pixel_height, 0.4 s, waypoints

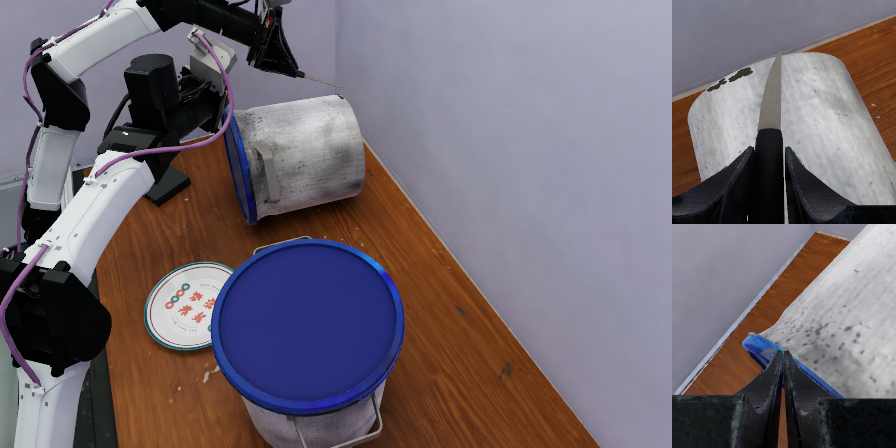R -205 480 723, 39 15 91, 85 33 -41, 0. L -83 463 810, 90 43 2, 2 1 -100, 17. Camera 786, 0 75 66, 100 0 0

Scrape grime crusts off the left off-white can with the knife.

R226100306500500500500 L288060333503498495483
